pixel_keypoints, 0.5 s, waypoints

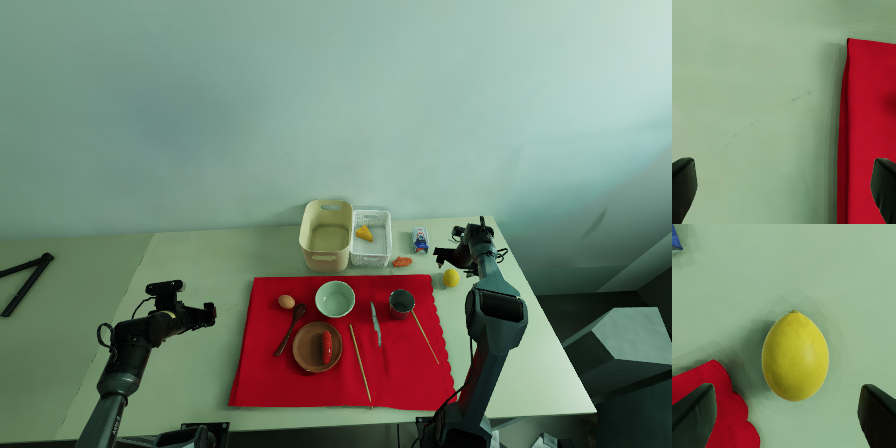R 386 145 959, 6 53 84, 92 31 -25, 82. L -368 230 754, -5 14 99, 99 -13 7, 100. Camera 920, -3 -66 -75

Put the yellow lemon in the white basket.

R628546514600562512635579510 L333648500381629500333639500
